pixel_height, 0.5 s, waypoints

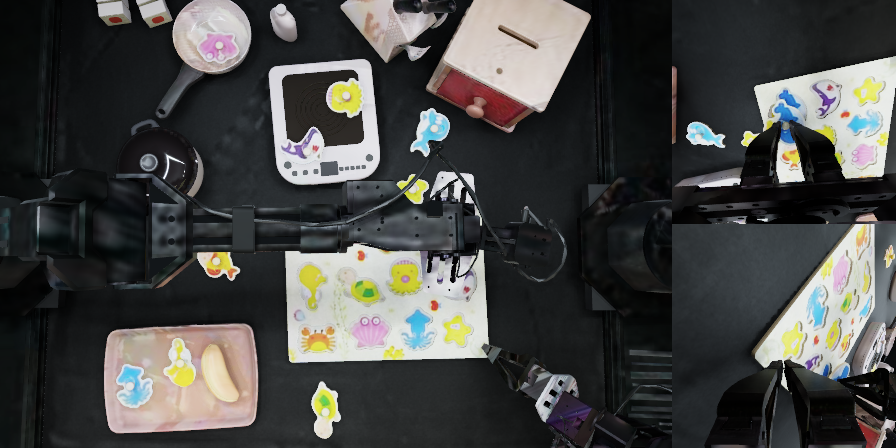R 233 641 -140, -60 69 39, -58 -72 38, 0. L 169 632 25, 27 96 1, -13 4 -99, 10. Camera 677, 2 100 7, 100 -2 0

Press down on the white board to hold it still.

R490348025501500499500 L445235045501500499490
